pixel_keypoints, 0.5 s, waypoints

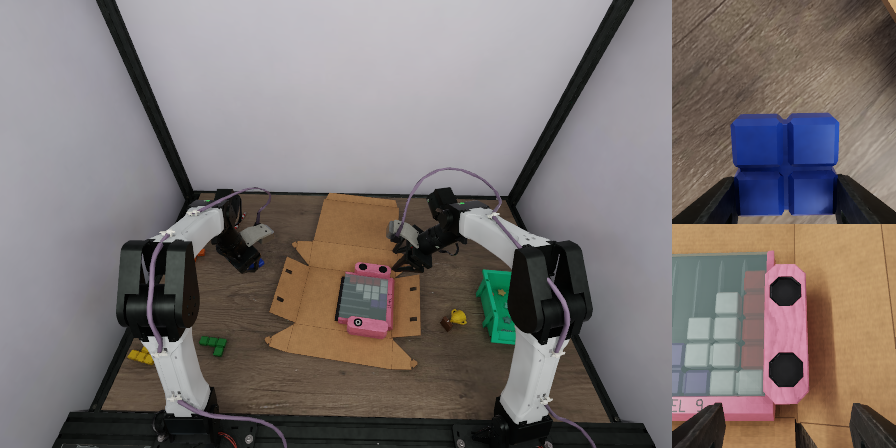R 162 93 872, -62 46 63, 15 -72 68, 55. L -237 108 896, 15 53 83, 72 52 -47, 42. Camera 804, 1 -68 -73

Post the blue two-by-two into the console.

R597524500560573497561535503 L442554431460608418458581430
